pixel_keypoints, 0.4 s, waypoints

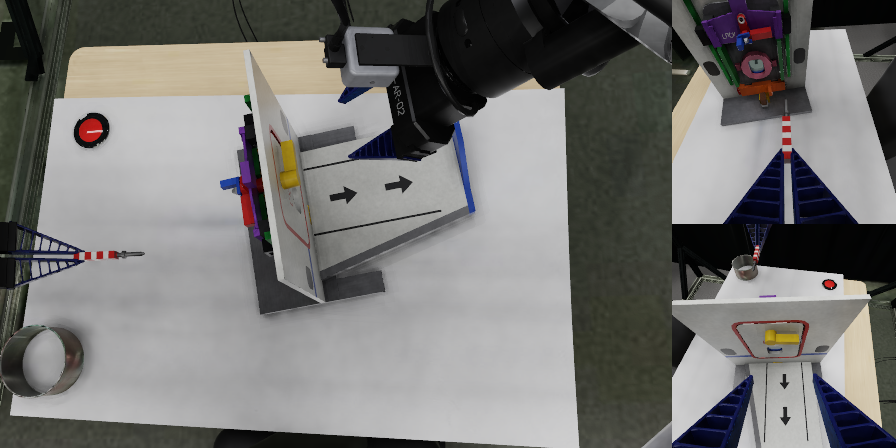R 15 -101 618, -66 28 70, -17 -96 23, 61. L -304 38 707, 90 3 44, 5 98 -17, 9. Camera 856, -13 -21 -97

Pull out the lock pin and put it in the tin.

R606273500522405501508303499 L091652494147681540150656537
